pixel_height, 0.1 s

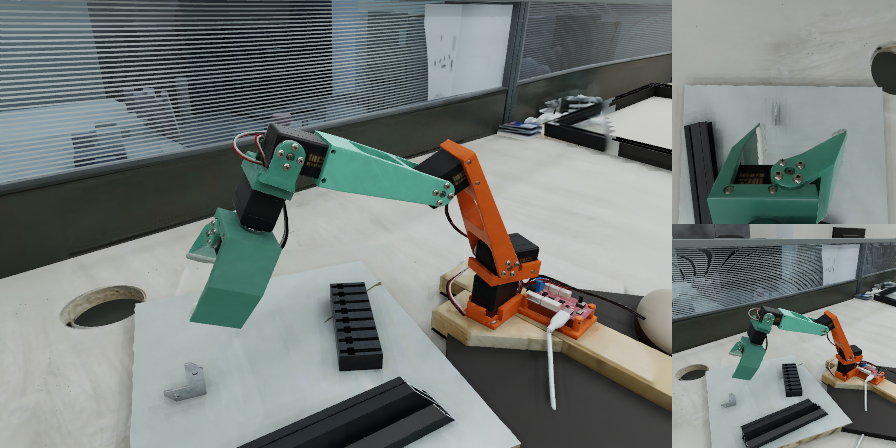R -94 201 300, -41 91 -11, -35 -4 94, 54. Camera 298, 0 42 91, 100 1 0

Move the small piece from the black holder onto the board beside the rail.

R224291102501500496502
